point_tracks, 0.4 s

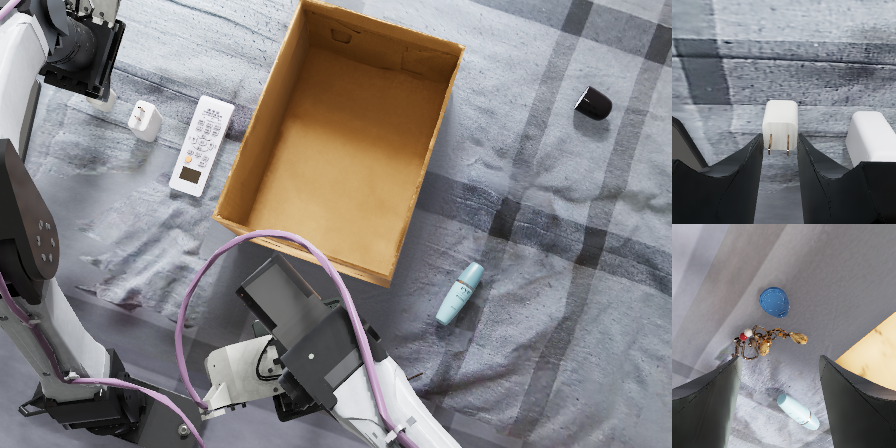R -6 150 853, -19 24 95, -29 -94 18, 57. L -316 -179 964, 8 -3 100, 94 32 -6, 25. Camera 965, 0 -18 -98
0: (352.6, 345.3, 0.739)
1: (340.7, 386.0, 0.846)
2: (321.5, 321.3, 0.860)
10: (53.4, 71.5, 0.844)
11: (111.4, 92.9, 0.962)
12: (79.6, 82.3, 0.965)

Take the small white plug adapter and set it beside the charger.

0: (354.3, 350.2, 0.743)
1: (344.4, 390.9, 0.851)
2: (324.0, 326.2, 0.865)
10: (52.9, 78.0, 0.855)
11: (101.6, 98.8, 0.973)
12: (87.8, 94.1, 0.975)
